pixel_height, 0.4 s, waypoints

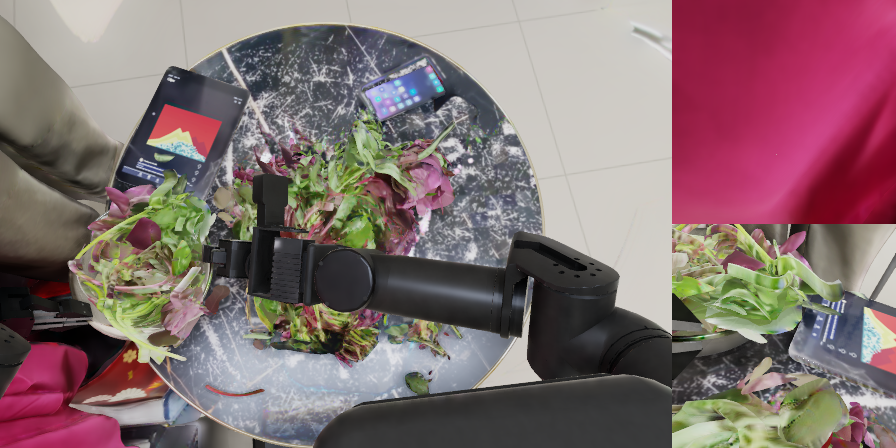R -202 851 189, -69 69 24, 72 68 12, 8. L -406 851 90, 70 70 13, -56 65 -51, 7. Camera 909, 0 96 27, 100 0 0

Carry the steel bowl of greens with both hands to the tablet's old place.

R213254057501500499512 L080314057500500500521
